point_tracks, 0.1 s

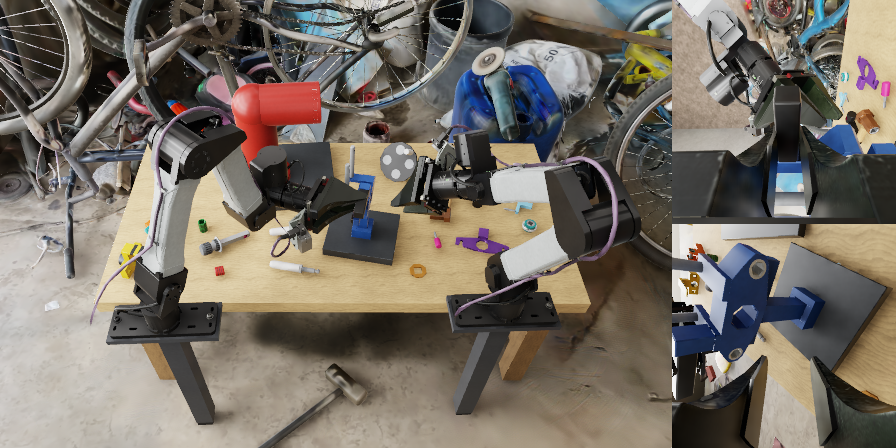R 142 -44 1184, -70 1 71, 68 31 67, 38. L 47 -45 1120, 94 27 -23, -1 65 76, 18. Camera 1402, 0 -66 -75
0: (450.6, 201.3, 1.099)
1: (394.6, 198.9, 1.165)
2: (410.8, 207.9, 1.203)
10: (304.3, 186.3, 1.147)
11: (358.9, 207.9, 1.134)
12: (359.6, 195.0, 1.105)

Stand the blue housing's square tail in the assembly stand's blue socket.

0: (450.5, 201.4, 1.099)
1: (394.5, 198.9, 1.165)
2: (410.6, 207.9, 1.203)
10: (304.4, 186.4, 1.148)
11: (358.5, 211.6, 1.143)
12: (359.9, 191.8, 1.100)
